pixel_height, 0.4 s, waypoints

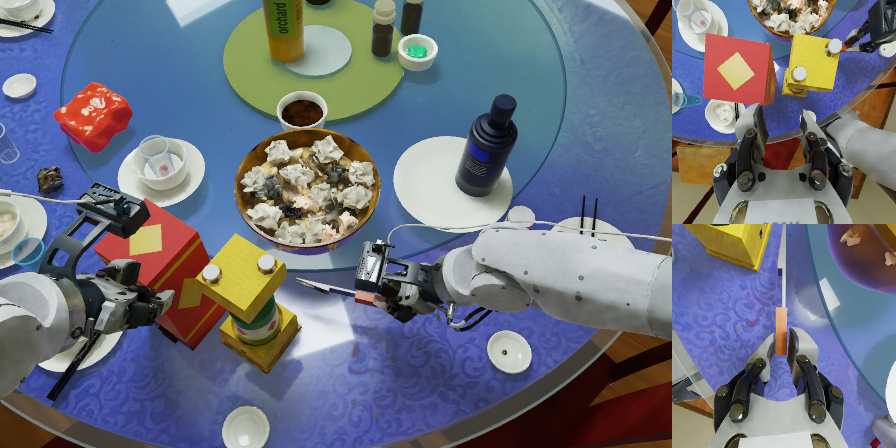R 74 815 351, -60 78 15, 25 1 97, 15. L -222 591 267, 29 80 52, 91 -6 -41, 46. Camera 900, 0 85 52, 100 0 0

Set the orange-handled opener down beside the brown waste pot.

R373303037502492502485 L175268322480495513499
